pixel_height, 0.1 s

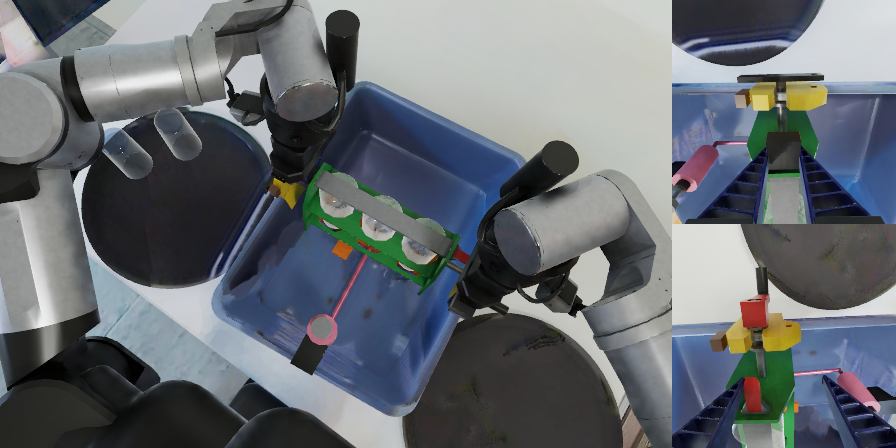R 191 713 118, -3 100 -6, -50 -7 -87, 79. L -44 715 291, -4 100 -4, 51 5 86, 30. Camera 935, 0 96 27, 100 0 0

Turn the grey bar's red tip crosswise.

R463287223500500500501 L309172220500500500470
